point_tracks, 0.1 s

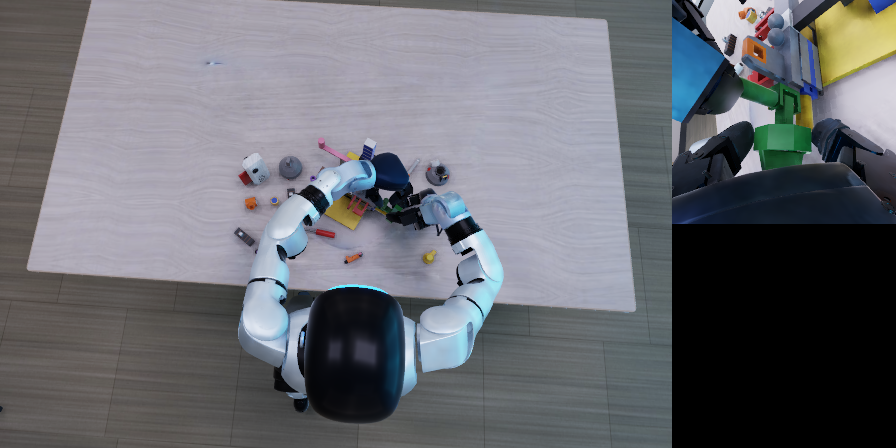R 138 -30 973, -87 16 47, 37 -42 83, 44, tips -19 63 129, -19 116 127, -51 51 53. L 116 -53 926, 1 50 87, 98 -17 9, 15, tips 1 72 125, 2 92 129, 43 43 56. Camera 996, 0 -23 -97
0: (442.5, 202.5, 0.918)
1: (389.8, 217.1, 0.947)
2: (396.4, 206.5, 1.000)
3: (-0.019, 0.063, 0.129)
4: (-0.019, 0.116, 0.127)
5: (-0.051, 0.051, 0.053)
10: (392.5, 168.4, 0.822)
11: (393.8, 199.5, 0.928)
12: (379.1, 202.0, 0.925)
13: (0.001, 0.072, 0.125)
14: (0.002, 0.092, 0.129)
15: (0.043, 0.043, 0.056)

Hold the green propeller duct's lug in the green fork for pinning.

0: (442.8, 202.6, 0.918)
1: (389.5, 218.2, 0.942)
2: (397.3, 205.6, 1.005)
3: (-0.020, 0.061, 0.129)
4: (-0.019, 0.117, 0.127)
10: (392.4, 168.4, 0.822)
11: (396.1, 199.0, 0.928)
12: (376.8, 202.3, 0.924)
13: (0.001, 0.070, 0.125)
14: (0.002, 0.093, 0.130)
